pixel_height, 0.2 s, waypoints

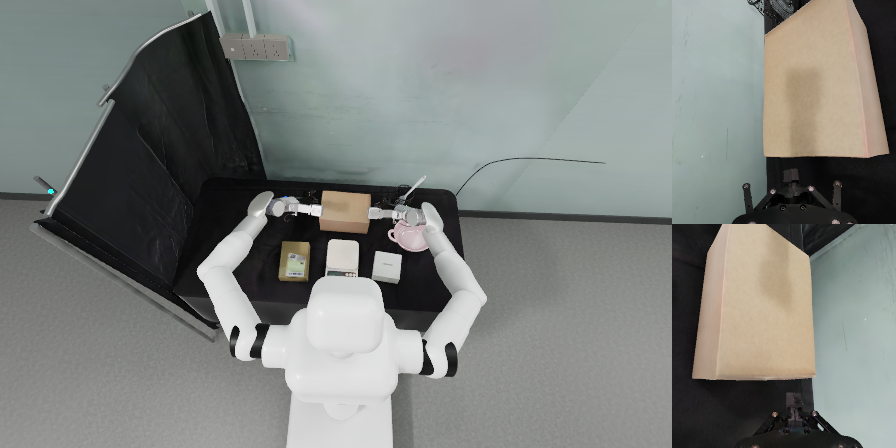R 186 1243 781, -51 62 60, 6 -67 74, 0. L -77 1243 803, 61 61 50, -6 67 -74, 0. Camera 1377, 1 87 49, 100 -1 0

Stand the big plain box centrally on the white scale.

R377205136500500501500 L315201134500500500500
